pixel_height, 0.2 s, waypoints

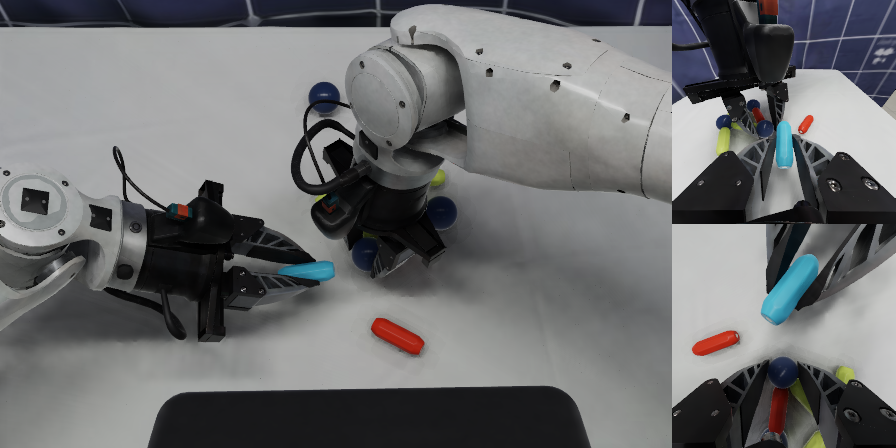R 18 830 403, -16 98 -13, -64 0 77, 34. L -47 788 360, 88 47 5, 5 0 -100, 18. Camera 854, -2 89 46, 100 2 0

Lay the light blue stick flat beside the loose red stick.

R370251024500500500488 L298289067500502499486
